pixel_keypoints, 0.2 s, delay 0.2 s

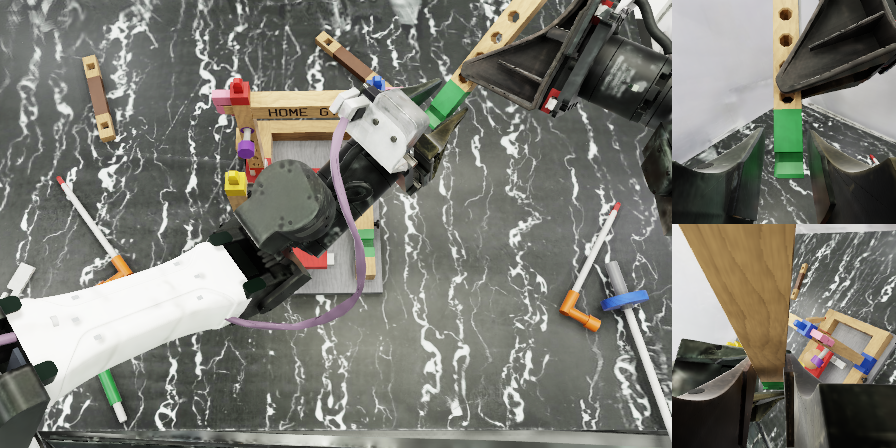R 137 -150 546, -80 -50 33, 49 -23 84, 20. L 106 -117 572, 72 -70 0, 69 70 -20, 30. Camera 803, 2 -34 -94

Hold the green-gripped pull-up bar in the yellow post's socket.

R769344500642259510650259491 L484484444597374440554316444
